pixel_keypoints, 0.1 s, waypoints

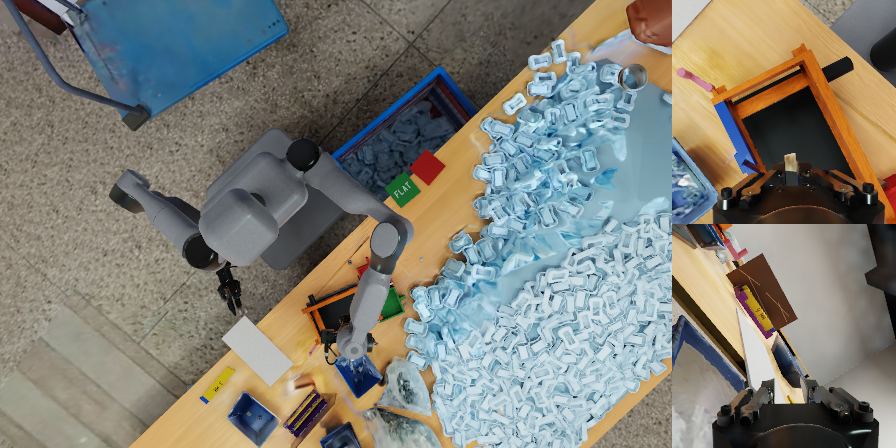R -360 325 1977, 31 95 3, -47 18 -86, 27. L 24 343 1897, -9 -4 100, 3 -100 -3, 11. Camera 2011, 1 4 -100

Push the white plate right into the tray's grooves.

R392585501407627504397635499 L510657500507641500507650500
